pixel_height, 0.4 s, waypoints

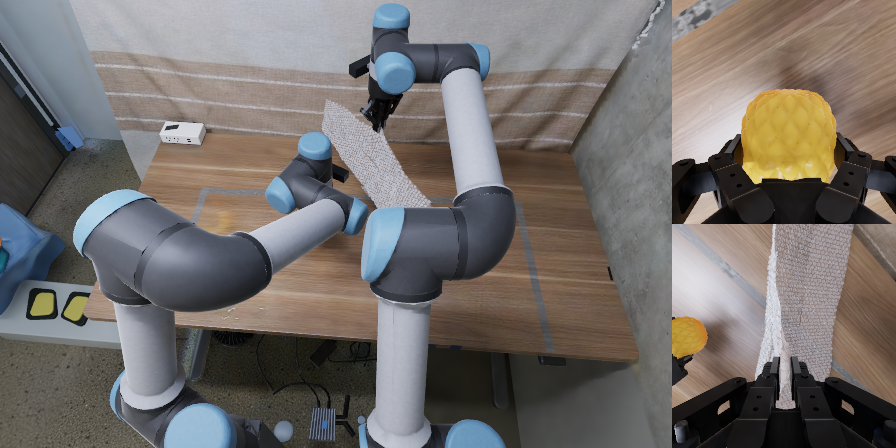R 112 736 831, -1 100 0, 78 0 63, 9. L -47 946 673, 1 100 0, 85 0 -53, 73. Camera 1046, 0 82 57, 100 0 0

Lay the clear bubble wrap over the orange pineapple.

R379124310500500500491 L326223090500500500460
